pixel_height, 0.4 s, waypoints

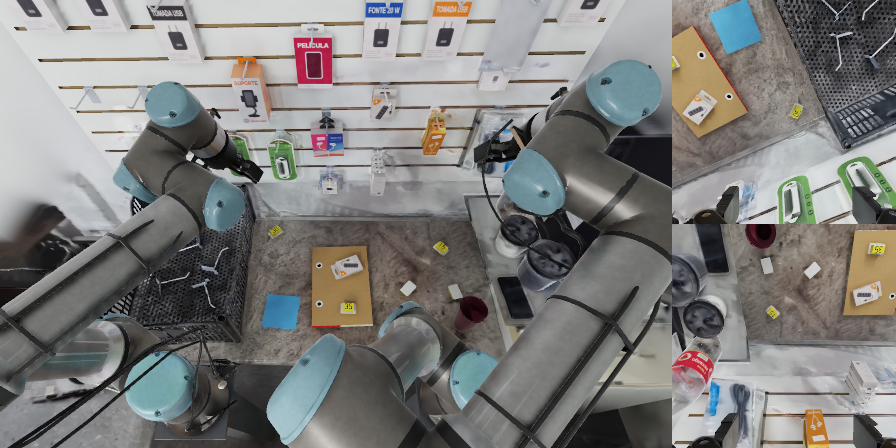R 329 536 504, -2 88 47, -100 -1 -1, 88. L -233 662 589, 11 93 35, -90 -6 43, 88. Camera 1162, 0 83 55, 100 0 0

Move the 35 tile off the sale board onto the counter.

L302207359489545512500
